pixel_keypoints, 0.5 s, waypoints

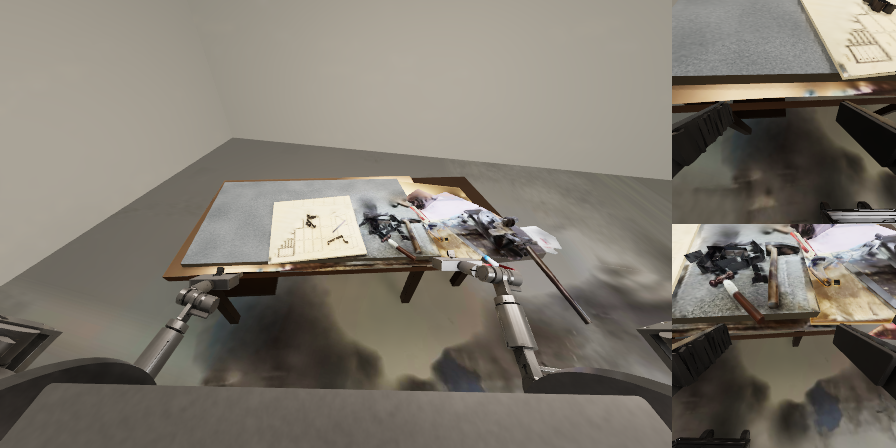R 510 171 1023, -1 0 100, 100 1 1, 96. L -512 244 1024, 3 -2 100, 100 -1 -3, 96. Base. Camera 977, 0 -73 -68

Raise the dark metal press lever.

R619559500 B524507500
